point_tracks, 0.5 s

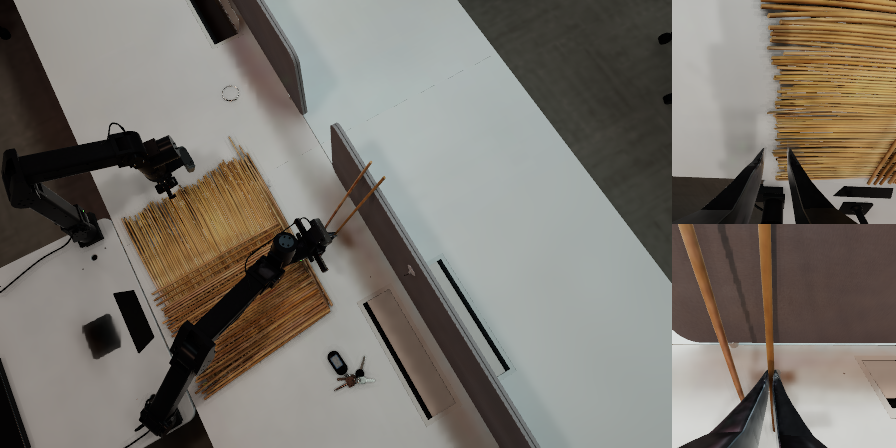R -10 34 1227, 81 -34 49, 49 84 -23, 5. L -501 -123 1274, -1 24 97, 52 83 -20, 26. Camera 1303, -1 -24 -97
0: (296.9, 251.2, 1.169)
1: (330.2, 232.1, 1.230)
2: (334.5, 239.6, 1.224)
10: (151.7, 167.9, 1.157)
11: (171.7, 189.0, 1.269)
12: (165.0, 176.6, 1.278)

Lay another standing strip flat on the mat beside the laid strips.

0: (289.4, 254.0, 1.147)
1: (324.0, 235.6, 1.210)
2: (327.4, 241.6, 1.205)
10: (151.7, 168.0, 1.157)
11: (171.7, 189.0, 1.269)
12: (164.9, 176.6, 1.278)
